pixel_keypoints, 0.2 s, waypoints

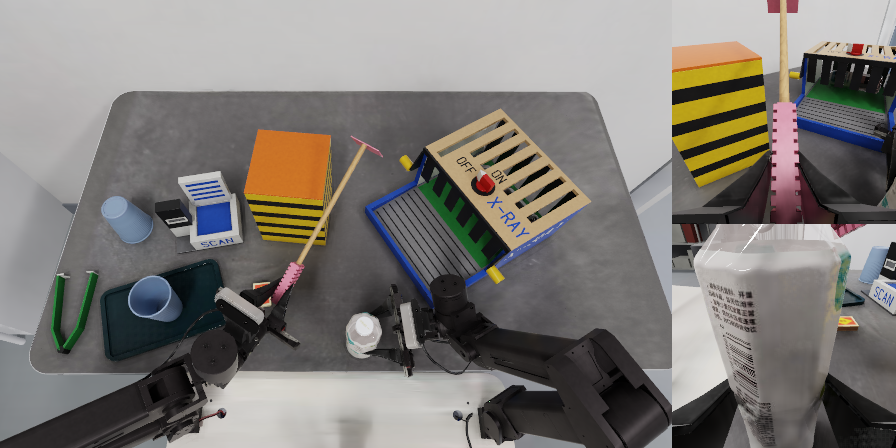R 58 219 789, -96 21 19, -11 -90 43, 59. L -91 113 725, 53 -63 57, 84 49 -23, 18. Camera 893, 0 -43 -90

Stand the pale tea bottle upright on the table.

R591656502531689510529654491 L405673500454598503445590497
